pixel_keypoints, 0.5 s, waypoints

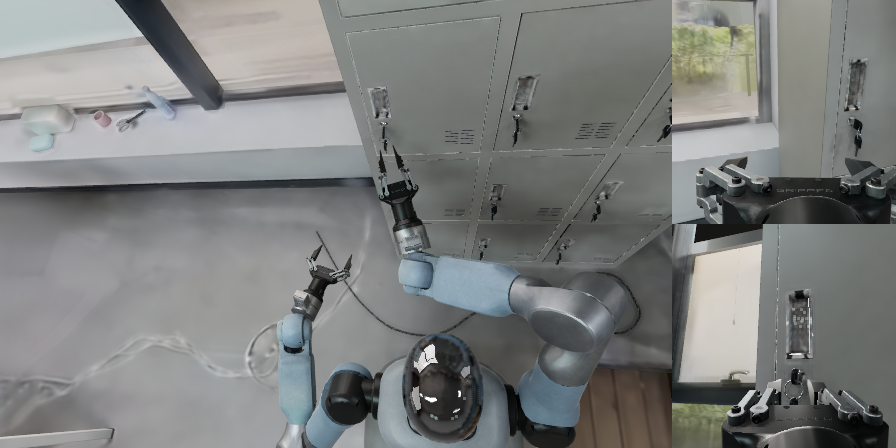R 120 -171 985, -24 -96 10, 96 -26 -15, 29. L 4 81 1347, 41 -76 51, 91 27 -33, 104. Camera 1953, -23 -38 -90

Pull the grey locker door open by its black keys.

R558442505538372501555364502
